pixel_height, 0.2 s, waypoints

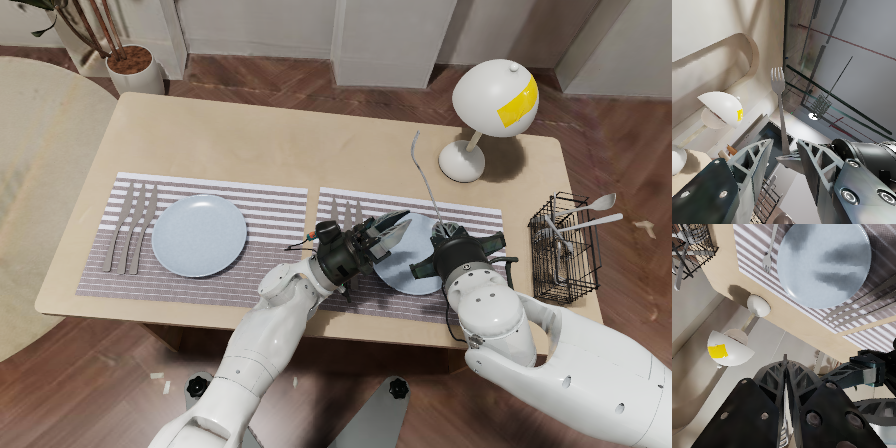R 239 621 342, 1 52 85, -88 40 -24, 4. L 172 618 346, 76 -54 36, -2 -57 -82, 29. Camera 849, 8 88 48, 100 -9 0

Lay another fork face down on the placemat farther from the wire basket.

R438231219506494496496 L404221231500500500499
